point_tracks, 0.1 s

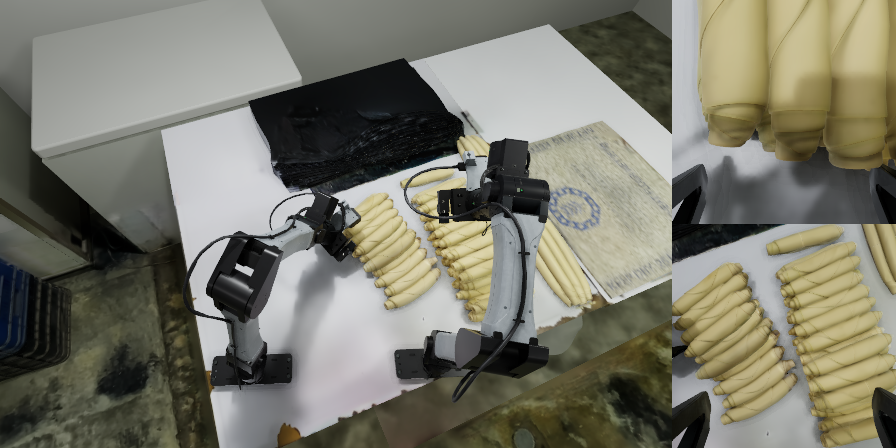R 278 -37 793, -4 2 100, 100 -6 4, 98. L 12 41 1061, 40 13 91, 63 68 -38, 98. Camera 985, 0 -49 -87
0: (487.1, 202.8, 0.673)
1: (435.6, 208.7, 0.791)
2: (488.4, 205.6, 0.796)
10: (322.1, 233.3, 0.952)
11: (352.9, 252.0, 1.038)
12: (327.5, 224.2, 1.083)

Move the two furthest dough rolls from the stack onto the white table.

10: (327.3, 229.6, 0.954)
11: (357.8, 248.5, 1.040)
12: (332.4, 220.7, 1.085)
